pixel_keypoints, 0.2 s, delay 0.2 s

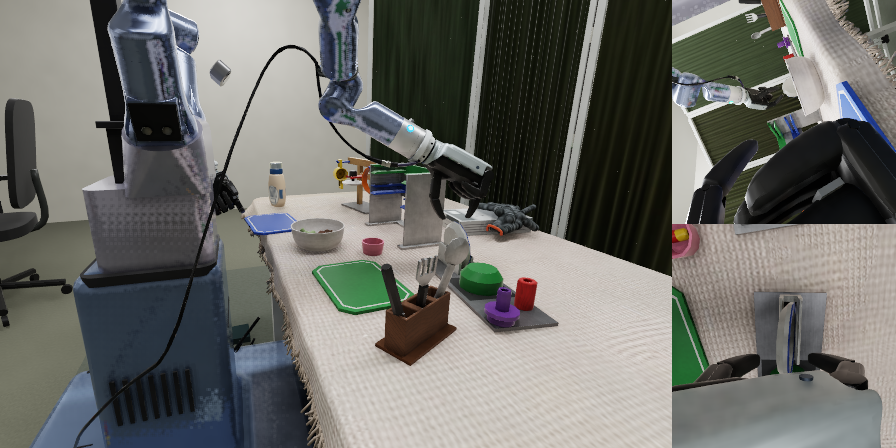R 230 -17 687, -1 96 28, 99 -4 16, 43, tips -11 66 133, -10 130 139, -16 85 83, -34 84 78, -53 89 76. L -263 -61 967, 78 20 -59, 20 81 55, 38, tips 20 64 128, 24 125 135, 23 85 77, 39 86 69, 57 92 62. Camera 286, 0 -96 -28

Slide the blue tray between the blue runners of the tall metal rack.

R625393500602488499635486501t500501500i500499500m500500500r500500500 L366466477401487496398462505
